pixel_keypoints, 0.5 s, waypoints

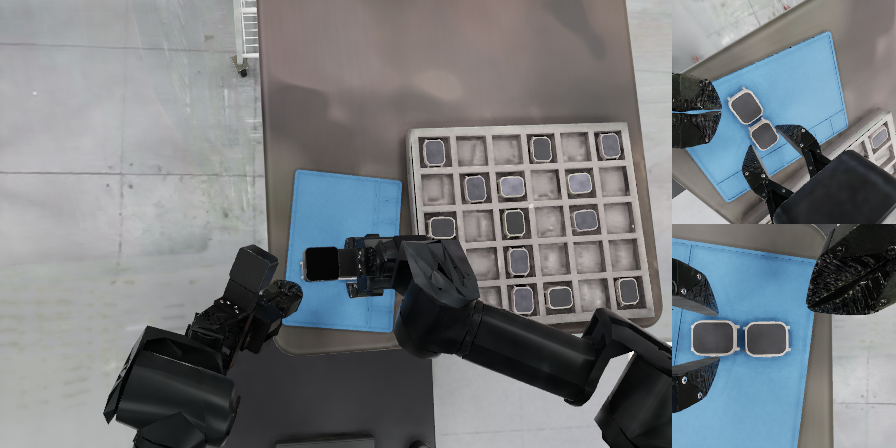R 23 79 985, -28 13 95, -7 -99 12, 44. L -69 107 918, 38 -18 91, 82 51 -24, 0. Camera 843, 14 -12 -98

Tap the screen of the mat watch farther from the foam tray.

R548558481517590480515539479 L435632527474602523466593523
